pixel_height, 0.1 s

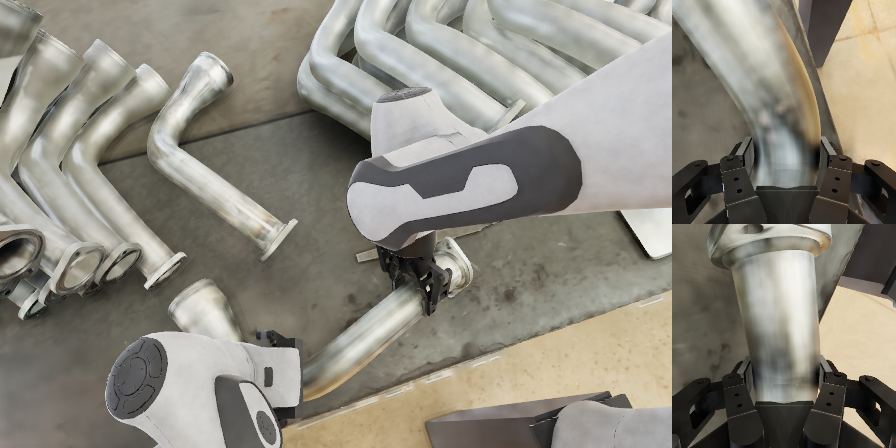R 131 674 188, 14 84 -52, 60 -49 -63, 53. L -67 709 64, 32 94 7, 3 6 -100, 55. Camera 762, 1 90 43, 100 -1 0

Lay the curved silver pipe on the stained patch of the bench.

R416300080497498501460 L293382047498500498460
